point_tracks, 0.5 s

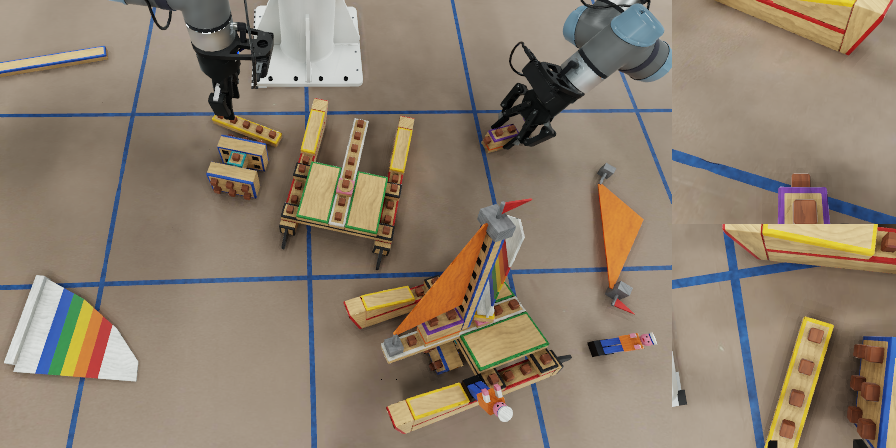R -215 -245 889, -4 41 91, -10 91 -41, 54. L 372 -197 967, -52 49 70, -32 -87 37, 54. Camera 816, 5 -41 -91
0: (220.1, 61.3, 0.780)
1: (235.2, 91.2, 0.905)
2: (228.1, 119.5, 0.874)
10: (548.3, 98.8, 0.882)
11: (494.7, 123.0, 0.980)
12: (509.8, 149.2, 0.953)

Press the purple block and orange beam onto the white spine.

0: (198.1, 53.7, 0.812)
1: (220.3, 84.9, 0.936)
2: (203.1, 109.4, 0.907)
10: (548.4, 98.8, 0.882)
11: (494.7, 122.9, 0.980)
12: (509.9, 149.2, 0.953)
